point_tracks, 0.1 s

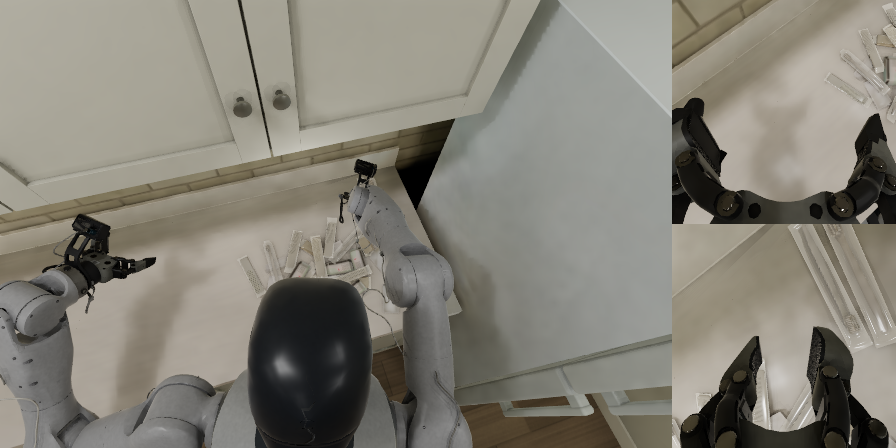R 69 -88 1211, -8 -14 99, 95 27 11, 43. L -498 61 872, 31 -38 87, 92 35 -18, 121. Camera 1120, 2 -47 -88
0: (361.4, 201.0, 1.093)
1: (347.4, 195.7, 1.208)
2: (365.0, 200.9, 1.215)
10: (88.7, 273.6, 0.768)
11: (157.2, 259.3, 0.860)
12: (110.2, 238.8, 0.885)

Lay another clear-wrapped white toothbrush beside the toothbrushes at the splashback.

0: (351.2, 211.1, 1.088)
1: (342.7, 205.8, 1.207)
2: (359.4, 214.0, 1.207)
